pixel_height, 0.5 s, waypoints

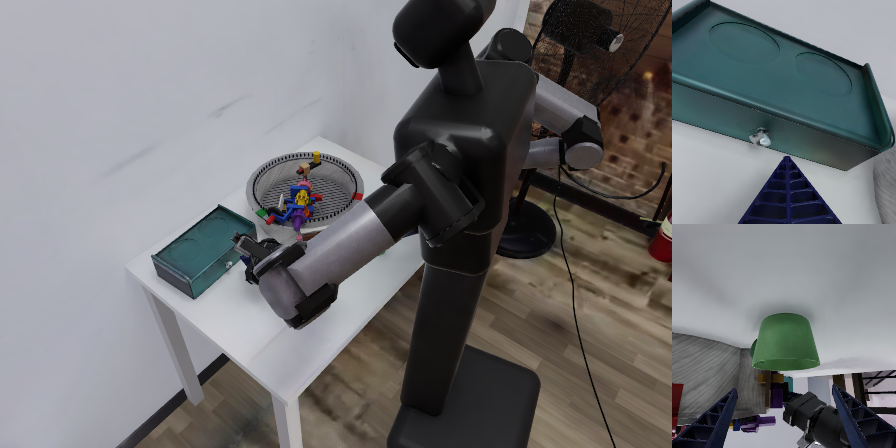R 147 968 986, -70 69 -21, 30 2 -95, 79. L -237 984 889, -73 42 53, 41 -35 84, 0. Camera 1044, 0 70 72, 100 -1 0

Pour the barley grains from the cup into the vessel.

R389232067499502498501 L243258061
